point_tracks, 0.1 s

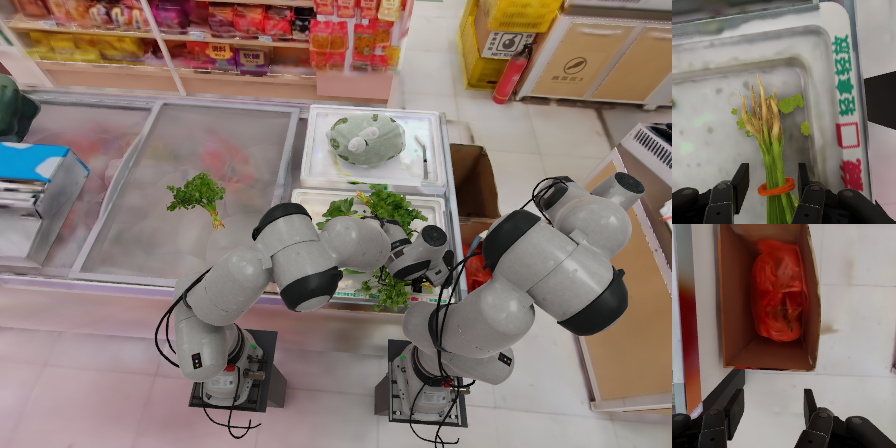R 667 83 1118, -2 51 86, 100 7 -2, 54. L 276 200 1245, 5 49 87, -20 86 -47, 45. Camera 1226, 2 -50 -86
0: (571.1, 231.9, 1.015)
1: (536.8, 249.8, 1.119)
2: (560.6, 251.4, 1.117)
10: (420.3, 268.3, 1.141)
11: (414.1, 290.1, 1.230)
12: (415.9, 272.7, 1.261)

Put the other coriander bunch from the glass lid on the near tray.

0: (571.1, 231.9, 1.015)
1: (536.8, 249.8, 1.119)
2: (560.5, 251.5, 1.117)
10: (421.7, 265.9, 1.125)
11: (415.3, 288.3, 1.214)
12: (417.1, 270.6, 1.245)
